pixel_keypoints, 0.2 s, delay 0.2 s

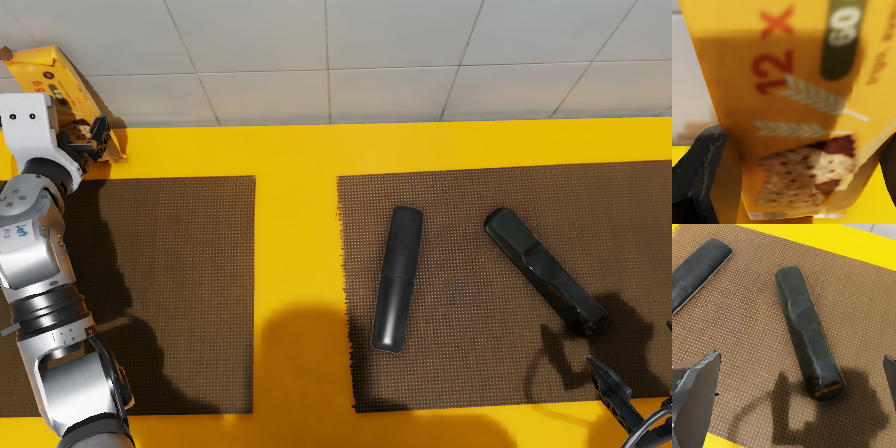R 281 117 512, -29 -57 77, 93 -35 9, 80. L -315 -127 669, -2 -72 70, 100 -3 0, 58. Camera 701, 0 -25 -97

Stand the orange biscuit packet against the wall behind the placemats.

R885855500 L218445517281345512222347513
